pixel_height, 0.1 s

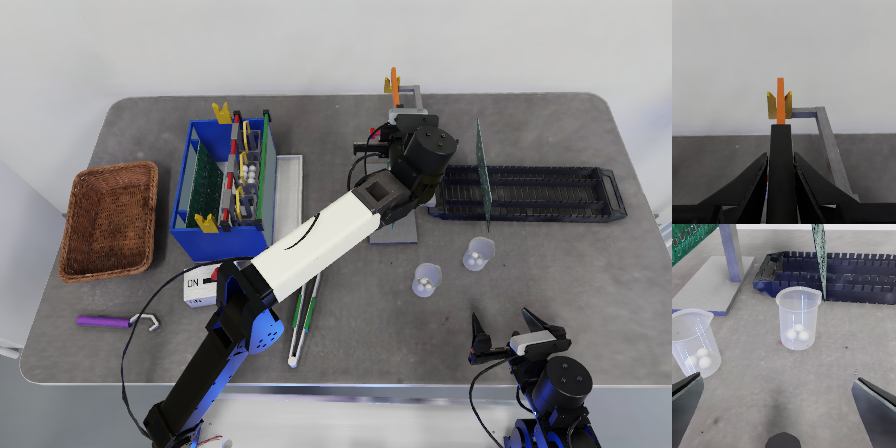R 286 767 220, -14 36 92, 99 7 12, 92. L 104 581 519, -1 27 96, 100 1 0, 14. Camera 870, -2 88 48, 100 2 0

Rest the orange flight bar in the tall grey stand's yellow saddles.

R501315103 L401127278499499500486
